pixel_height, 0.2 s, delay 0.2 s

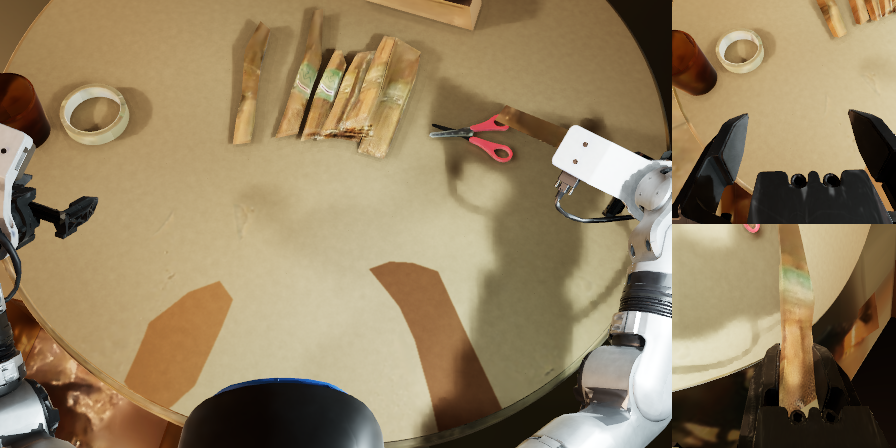R 380 676 405, 13 75 65, 40 -64 65, 25. L -288 693 370, 29 62 73, 94 -4 -34, 84. Camera 851, 4 90 44, 100 -5 0

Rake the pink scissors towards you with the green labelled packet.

R619174170499498500475 L058191158
